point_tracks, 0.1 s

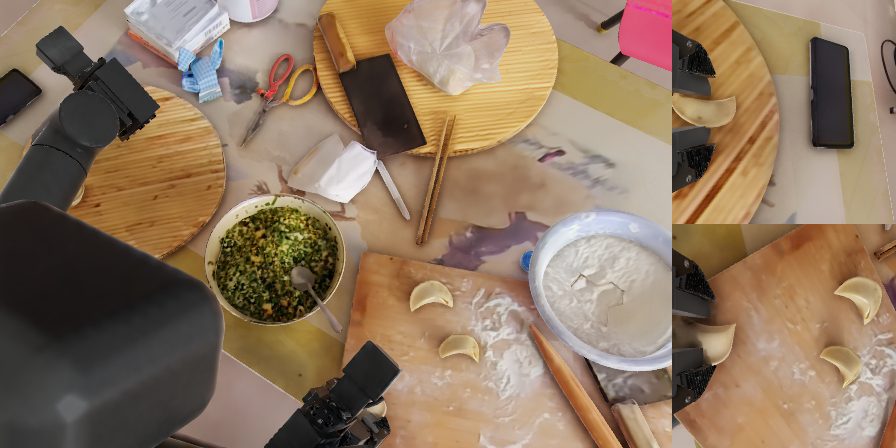R 37 252 926, 33 7 94, 70 65 -29, 27. L -425 -142 1117, -55 14 82, 56 -67 49, 27. Camera 995, 0 -42 -91
0: (333.6, 425.8, 0.813)
1: (350.7, 395.0, 0.933)
2: (375.0, 419.6, 0.919)
10: (98.9, 119.0, 1.019)
11: (90.5, 129.8, 1.129)
12: (69.3, 147.3, 1.106)

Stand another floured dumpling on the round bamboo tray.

0: (335.9, 424.5, 0.816)
1: (353.4, 393.8, 0.936)
2: (376.7, 417.4, 0.922)
10: (99.2, 120.1, 1.021)
11: (90.0, 130.8, 1.130)
12: (69.8, 147.5, 1.108)
